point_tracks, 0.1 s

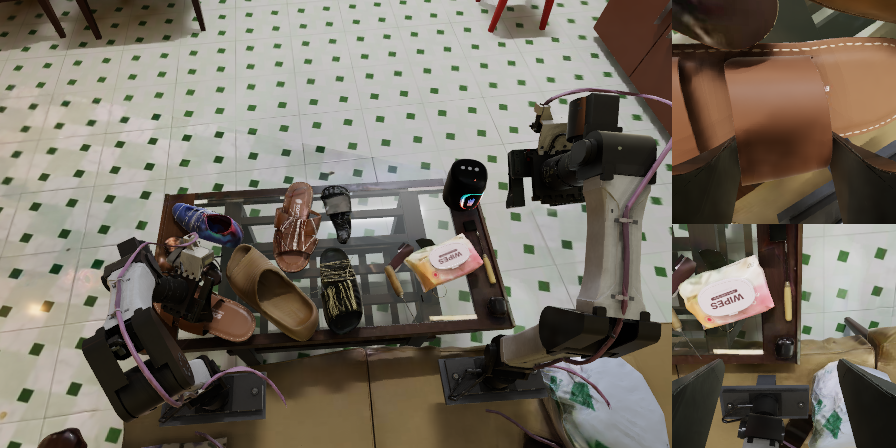R 379 -46 781, -2 4 100, 100 -5 2, 83. L -318 205 938, 38 28 88, 87 23 -44, 60. Camera 964, -1 -50 -87
0: (567.5, 192.6, 0.661)
1: (504.7, 201.5, 0.780)
2: (557.3, 198.7, 0.782)
10: (160.7, 306.6, 0.832)
11: (212.4, 317.3, 0.920)
12: (187.7, 306.2, 0.955)

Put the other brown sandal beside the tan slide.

0: (567.5, 192.6, 0.661)
1: (504.7, 201.5, 0.780)
2: (557.2, 198.6, 0.782)
10: (160.8, 306.5, 0.832)
11: (214.9, 318.3, 0.917)
12: (185.6, 305.2, 0.958)
